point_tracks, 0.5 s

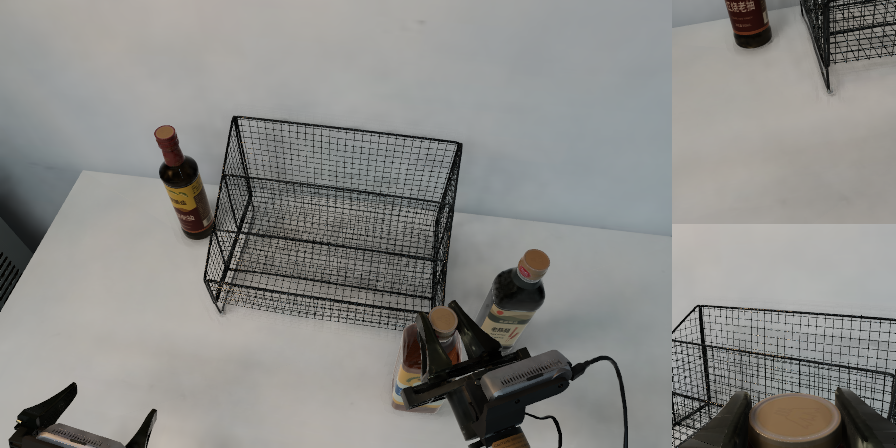R 118 107 578, -32 -82 48, 95 -26 19, 34. L -284 230 637, 20 -49 85, 95 30 -5, 100. Camera 781, 0 -59 -81
0: (489.3, 425.0, 0.520)
1: (418.3, 325.4, 0.572)
2: (461.8, 311.5, 0.583)
10: (43.5, 498.9, 0.535)
11: (154.0, 423.1, 0.634)
12: (64.6, 393.1, 0.640)

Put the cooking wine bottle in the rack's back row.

0: (502.0, 410.0, 0.476)
1: (442.2, 295.7, 0.526)
2: (459.7, 290.6, 0.530)
